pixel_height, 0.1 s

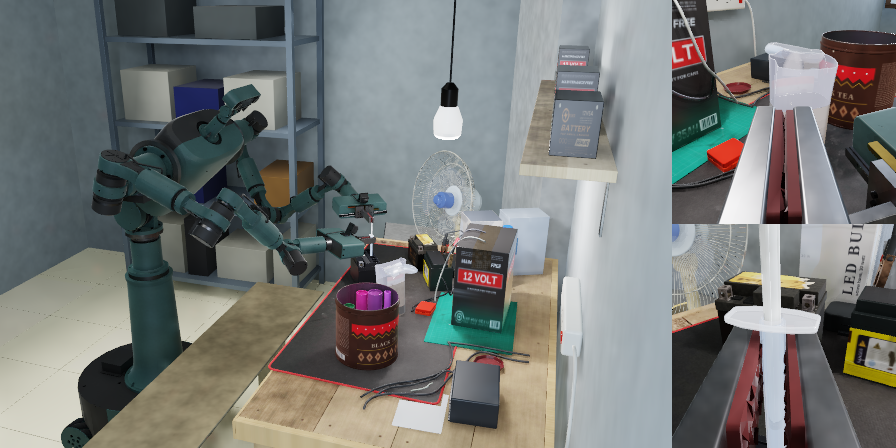R 102 701 1784, 86 11 49, 50 0 -87, 5. L 101 636 1790, 27 5 -96, -96 0 -27, 0. Camera 832, 0 34 94, 100 0 0

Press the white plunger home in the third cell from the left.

R370240131500500500495 L370221189500500501500
